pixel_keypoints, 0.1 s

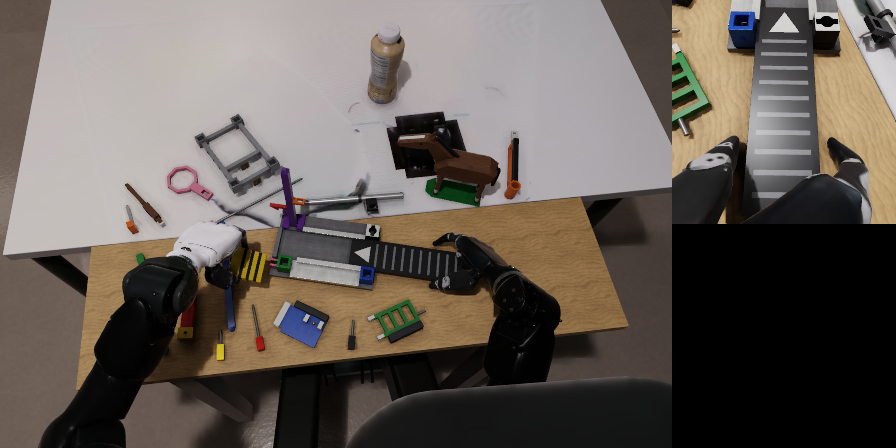R 178 71 919, -63 25 73, 14 -89 43, 71, tips -1 74 174, -2 157 178, -14 100 120, -32 100 119, -50 102 118. L -162 67 862, 26 46 85, 14 -89 44, 51, tips -2 90 167, -6 154 175, 7 102 116, 26 106 115, 44 111 111. Camera 872, 0 -45 -90

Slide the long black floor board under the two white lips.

R655537500597598498600522502t500499500i500501500r500500500 L371511500406550488403568512t500500500i500499500
